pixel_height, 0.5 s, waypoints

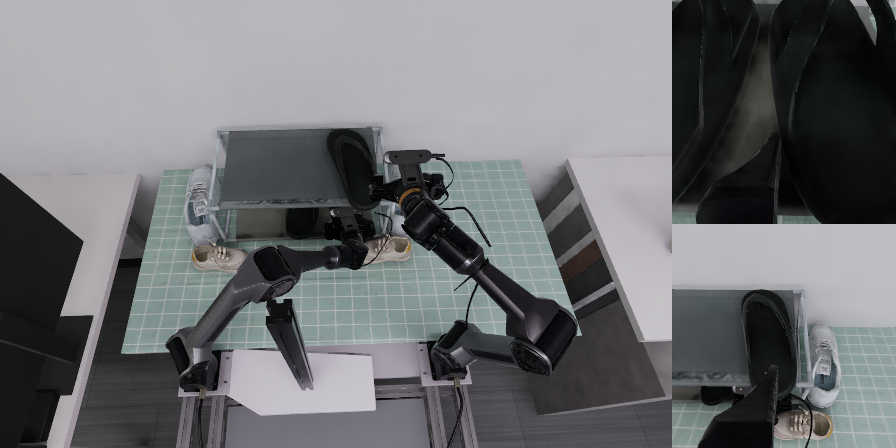R 146 675 502, -3 58 81, 100 0 4, 98. L 45 1015 587, -4 63 77, 100 -1 7, 93. Camera 1040, 1 87 50, 100 -1 0

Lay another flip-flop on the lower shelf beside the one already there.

R401179365500500500501 L348223025500499500507
